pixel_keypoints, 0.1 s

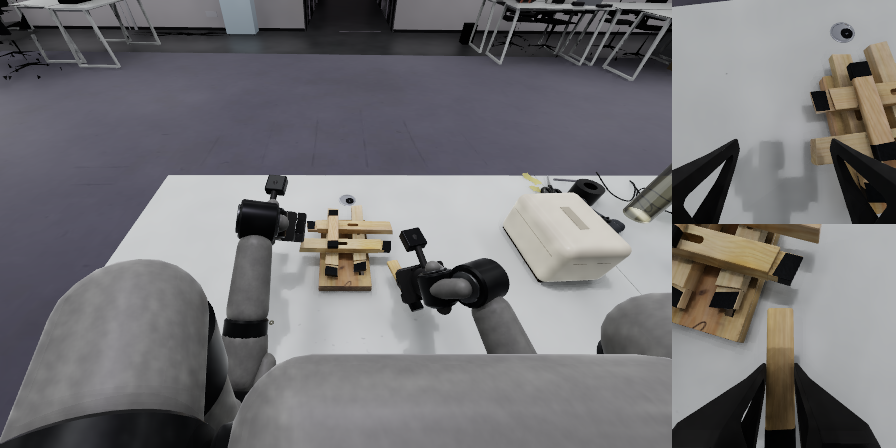R 161 132 629, -18 18 97, 96 -19 22, 27. L -133 6 684, 8 6 100, 99 10 -9, 89. Base. Camera 623, 0 -69 -72

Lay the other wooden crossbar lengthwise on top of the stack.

R595572490561574495575569489 L430498493469506494424499495 B500500500
